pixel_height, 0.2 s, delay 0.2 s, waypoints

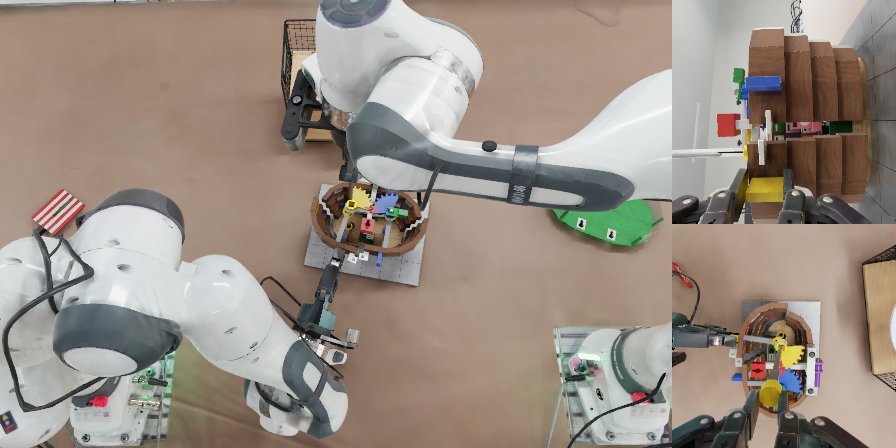R 14 706 345, 2 100 3, 19 -3 98, 18. L -23 944 252, 34 -4 94, -1 100 5, 28. Camera 1065, -3 95 32, 100 3 0

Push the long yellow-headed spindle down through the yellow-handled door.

R357164358500500500483 L343255121500493499472
